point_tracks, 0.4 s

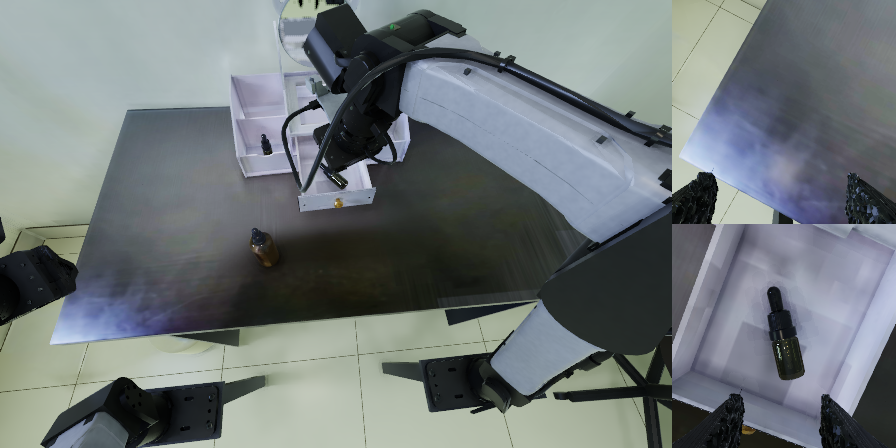R 9 -117 495, -18 14 97, 86 -45 23, 40. L -406 79 384, -30 -1 95, 85 -46 26, 64. Camera 568, 4 -44 -90
0: (358.5, 125.9, 0.378)
1: (326.5, 165.3, 0.488)
2: (355.3, 152.0, 0.502)
10: (-42.8, 307.1, 0.269)
11: (77.0, 265.9, 0.395)
12: (8.7, 297.1, 0.373)

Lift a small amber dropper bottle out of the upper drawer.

0: (355.8, 107.5, 0.397)
1: (328.9, 164.4, 0.497)
2: (352.8, 148.9, 0.518)
10: (-42.6, 307.1, 0.270)
11: (77.1, 266.0, 0.395)
12: (8.9, 297.2, 0.373)
